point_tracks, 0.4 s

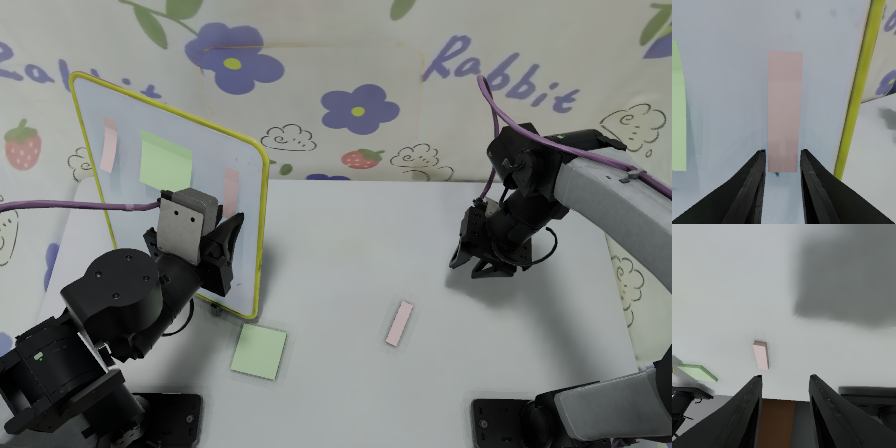R 205 68 634, -31 59 75, 90 44 3, 33. L -142 -8 523, 39 -66 65, 92 35 -19, 24. Camera 710, -1 -38 -93
0: (514.3, 221.9, 0.544)
1: (450.8, 259.4, 0.633)
2: (480.7, 274.0, 0.635)
10: (166.4, 287.8, 0.446)
11: (241.8, 224.0, 0.519)
12: (212.5, 212.3, 0.528)

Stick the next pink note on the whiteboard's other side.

0: (514.4, 221.9, 0.544)
1: (450.5, 259.4, 0.633)
2: (481.0, 274.3, 0.635)
10: (151.8, 297.1, 0.426)
11: (235.1, 231.0, 0.500)
12: (198.2, 216.5, 0.510)
